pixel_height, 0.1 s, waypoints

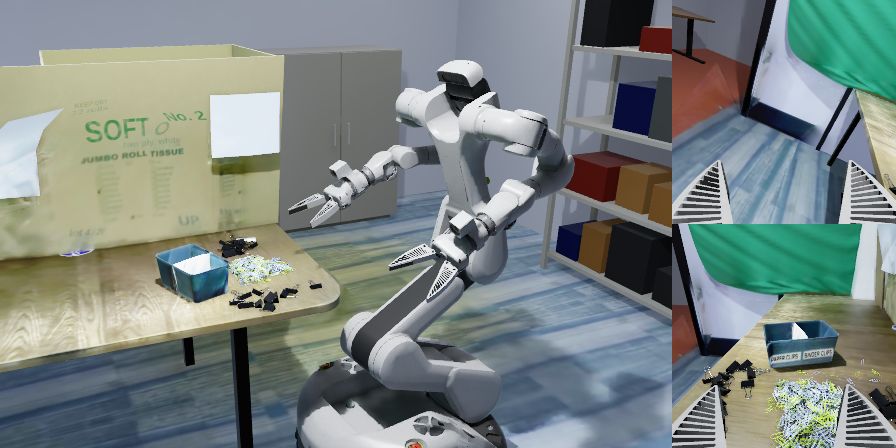R -104 648 1835, -78 35 -52, -56 -1 83, 119. L 180 660 1398, -77 37 -51, -63 -30 72, 119. Base. Camera 816, 0 34 94, 100 0 0

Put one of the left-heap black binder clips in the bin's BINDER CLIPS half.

R302217168500500500499 L410282156 B509504504
